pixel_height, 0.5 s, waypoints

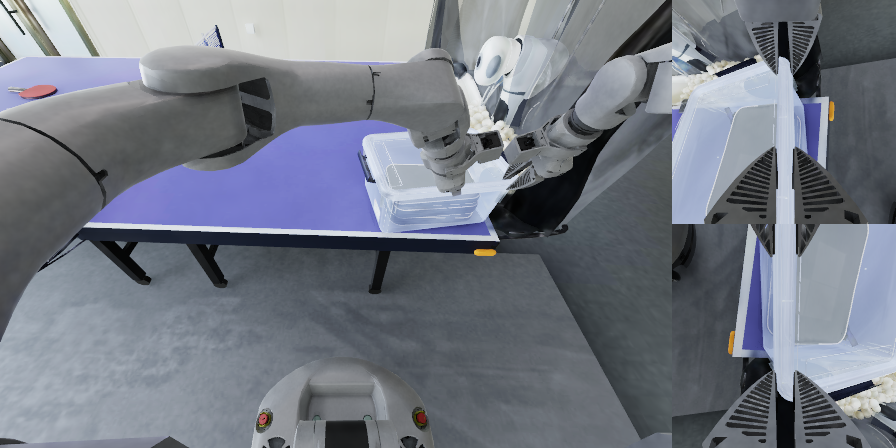R 464 463 556, 7 91 41, -13 -40 91, 22. L 307 462 533, 46 78 43, 13 41 -90, 21. Base. Head 0 49. Camera 651, 0 75 66, 100 0 0

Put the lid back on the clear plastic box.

R511182188500499500515 L454187189500499501515 B501501500 E501498
